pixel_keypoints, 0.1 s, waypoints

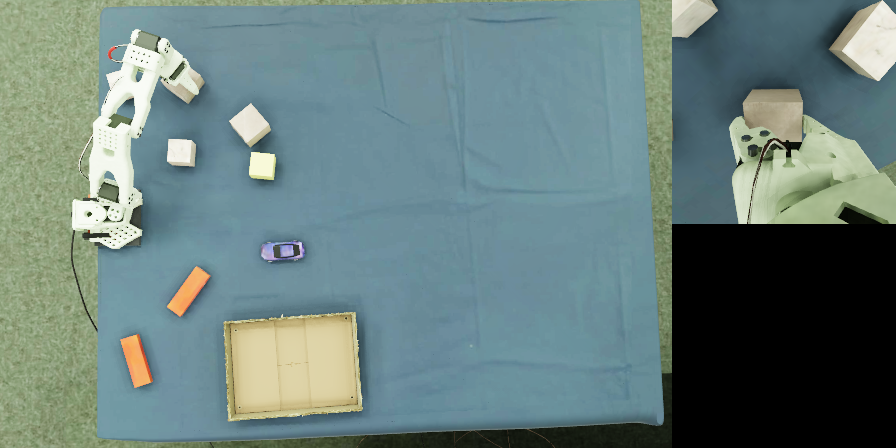R -281 -259 1098, -3 8 100, -80 -60 3, 52. Camera 1113, 2 -8 -100

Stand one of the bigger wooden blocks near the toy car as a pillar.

R324248474349291477336275476
